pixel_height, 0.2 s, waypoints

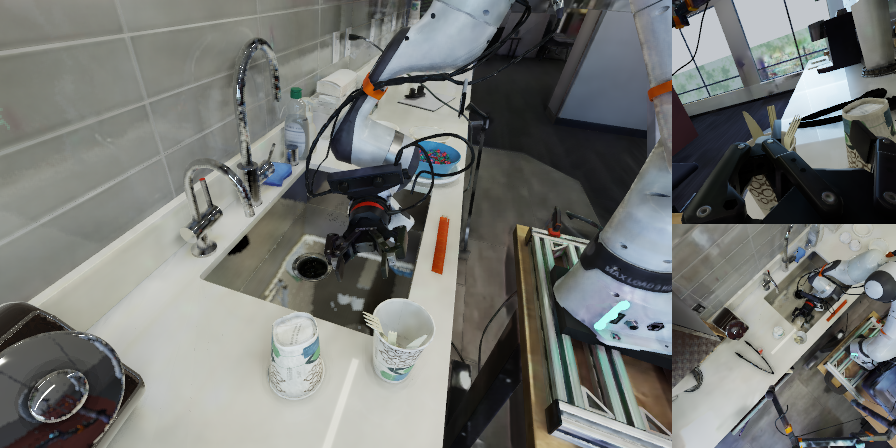R 57 358 349, -16 -5 -99, -94 30 14, 67. Camera 500, 3 61 79, 100 -5 0

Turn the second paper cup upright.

R336288111505503513521
